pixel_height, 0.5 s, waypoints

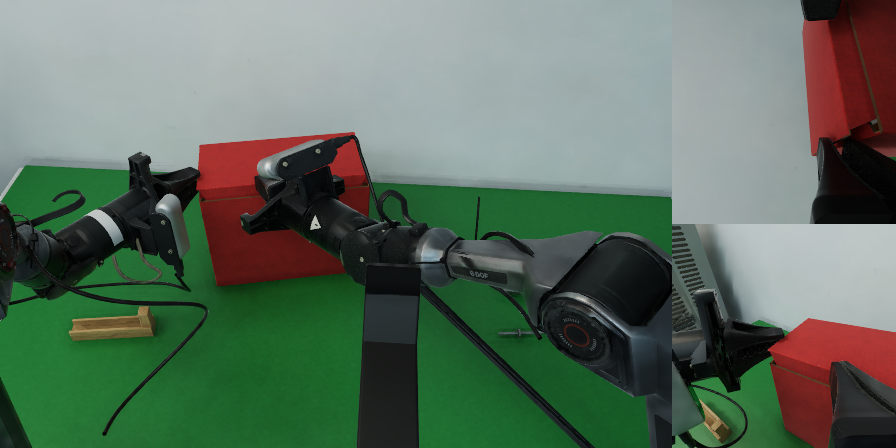R -92 534 612, -62 21 75, 78 7 62, 0. L -198 557 646, 59 9 80, 0 99 -12, 13. Camera 752, 0 70 71, 100 0 0

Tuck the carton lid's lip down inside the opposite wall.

R274172226476501482500 L162198206497502499520
